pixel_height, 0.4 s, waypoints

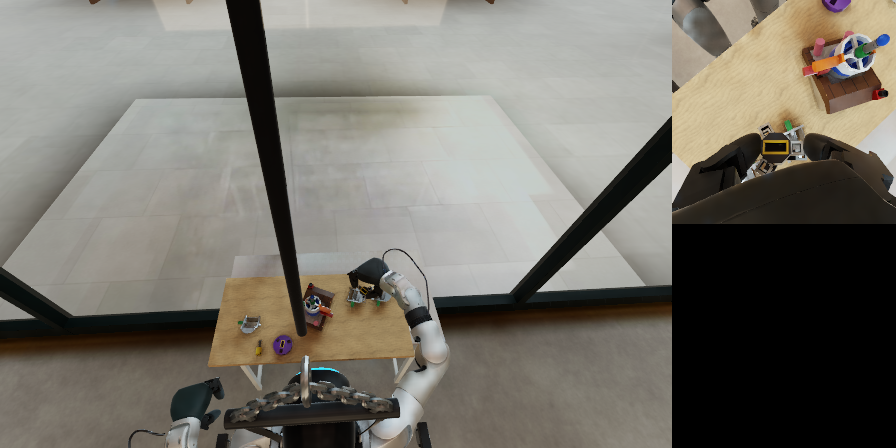R 89 826 456, -31 93 -18, -78 -14 61, 37, tips -27 56 126, -28 100 124, -58 39 54. L -290 888 163, 30 95 11, 2 -12 99, 21, tips 13 66 125, 12 90 123, 46 35 50. Camera 1056, 1 75 66, 100 -1 0

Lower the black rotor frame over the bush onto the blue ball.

R322278285476514514463i500500500 L218404168500500500504t500500500i500500500
